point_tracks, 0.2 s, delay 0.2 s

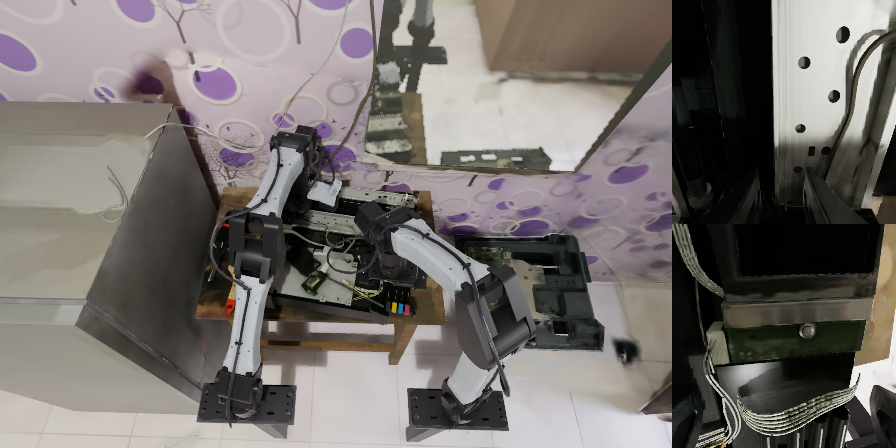R 136 138 943, 15 53 83, 97 7 -22, 98. L -91 -41 1071, 0 52 86, -15 85 -51, 29. Camera 965, -1 -53 -84
0: (392.7, 259.2, 0.843)
1: (369.2, 280.3, 0.956)
2: (419.9, 285.6, 0.930)
10: (297.9, 181.3, 0.968)
11: (299.9, 216.3, 1.058)
12: (303.5, 201.2, 1.083)

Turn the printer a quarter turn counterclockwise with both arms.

0: (393.8, 259.8, 0.847)
1: (369.6, 281.7, 0.958)
2: (420.3, 287.1, 0.934)
10: (297.4, 179.8, 0.960)
11: (299.9, 214.5, 1.052)
12: (303.4, 199.3, 1.076)
